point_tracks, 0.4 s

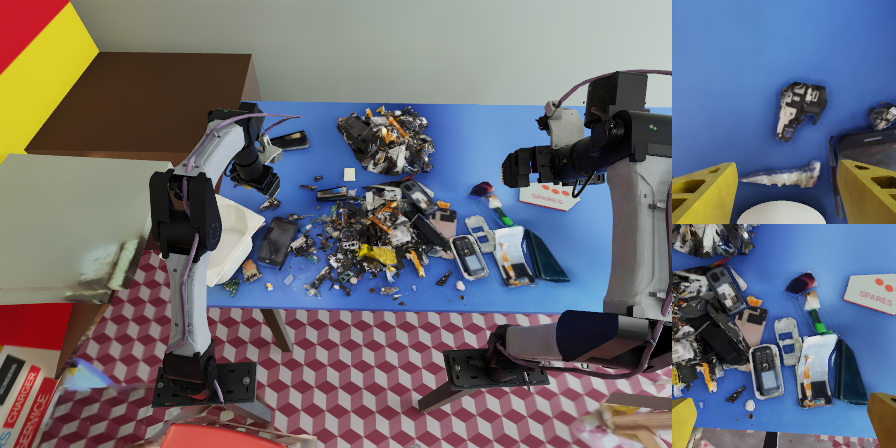R 372 -94 687, -2 4 100, 100 -7 2, 94. L -199 -91 969, 5 46 89, 89 38 -25, 55. Camera 857, 0 -53 -85
0: (582.4, 159.7, 0.568)
1: (507.4, 175.2, 0.686)
2: (568.6, 171.2, 0.689)
10: (247.3, 160.7, 0.863)
11: (271.7, 194.3, 0.960)
12: (247.2, 183.9, 0.979)

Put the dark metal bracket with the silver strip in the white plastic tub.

10: (253.8, 164.1, 0.881)
11: (275.9, 198.5, 0.975)
12: (252.5, 187.3, 0.996)
